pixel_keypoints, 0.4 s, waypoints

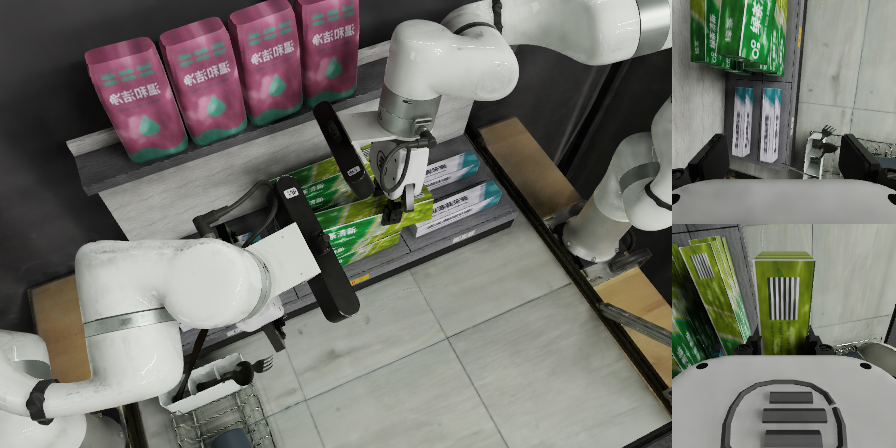R 80 -24 867, -9 69 71, 31 70 -64, 35. L -103 87 750, 3 13 99, 46 88 -13, 89. Camera 1070, 1 -51 -86

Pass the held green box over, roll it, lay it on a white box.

R562372496549468472554490469 L433612494465632510429527481
